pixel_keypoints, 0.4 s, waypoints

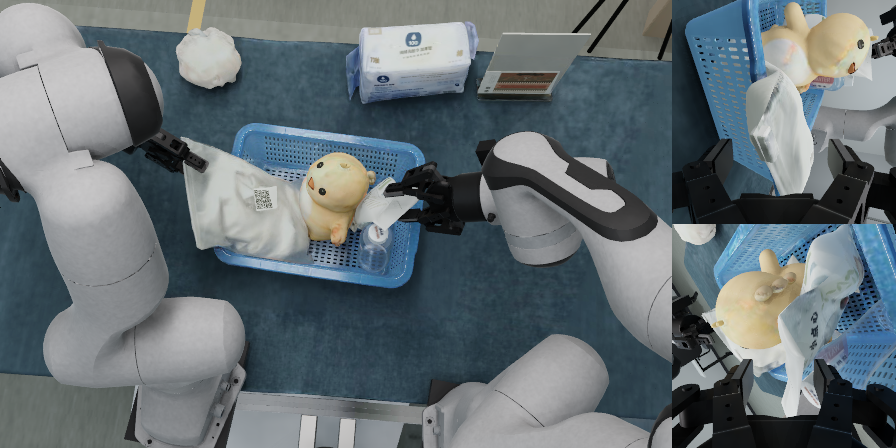R 104 -34 1142, -81 5 58, 44 71 55, 45. L -239 -94 1231, 84 50 20, 31 -14 -94, 70. Camera 1288, 0 -29 -96

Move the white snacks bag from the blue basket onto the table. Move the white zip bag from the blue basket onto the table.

R631457508557446511572484509 L303366499367412497361428502
